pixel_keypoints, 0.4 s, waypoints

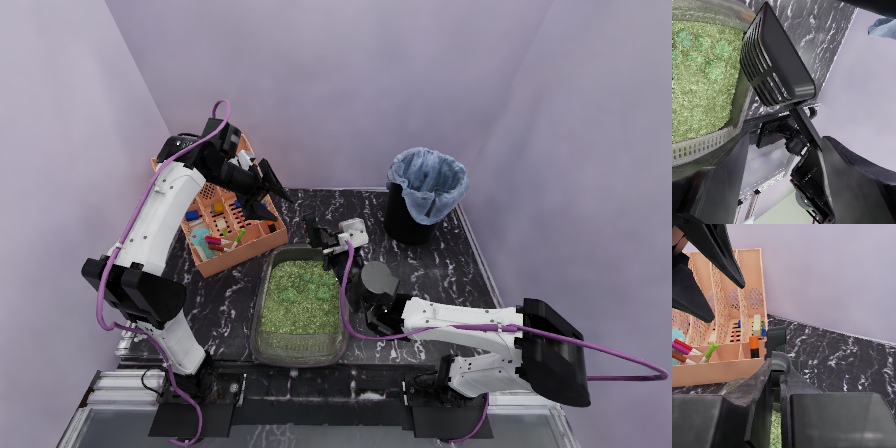R -27 20 631, -41 -81 43, 90 -29 32, 6. L -138 -42 668, 57 26 78, 70 -64 -30, 59. Camera 809, 2 -65 -76

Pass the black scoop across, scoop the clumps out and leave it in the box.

R525610466482562470488553463 L390459489442483495414492511
